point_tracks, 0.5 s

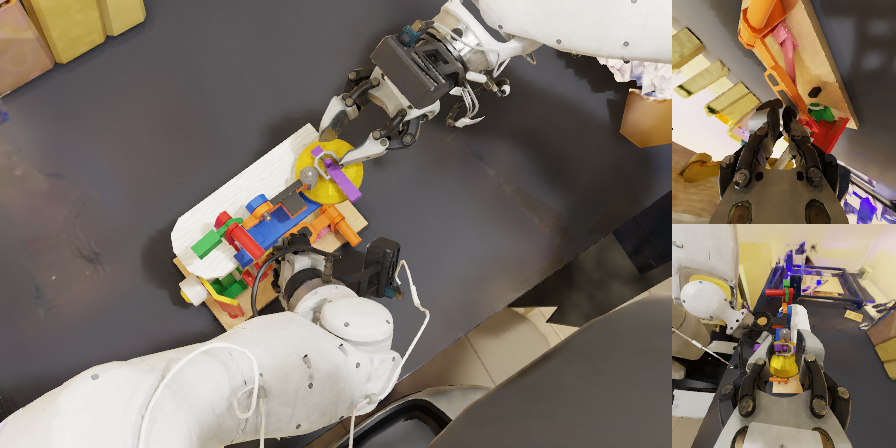R -1 -80 759, -77 64 3, -63 -77 15, 29. L -72 30 940, -35 -41 84, -13 91 39, 0. Camera 1001, 0 -27 -96
0: (424.7, 73.4, 0.756)
1: (350.0, 165.2, 0.756)
2: (320.6, 129.9, 0.763)
10: (309.1, 293.2, 0.839)
11: (278.8, 254.6, 0.944)
12: (280.5, 240.6, 0.937)

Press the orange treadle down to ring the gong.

0: (424.7, 73.2, 0.756)
1: (349.9, 164.8, 0.756)
2: (320.9, 130.1, 0.763)
10: (307.1, 293.0, 0.847)
11: (277.3, 254.8, 0.952)
12: (278.9, 240.9, 0.945)
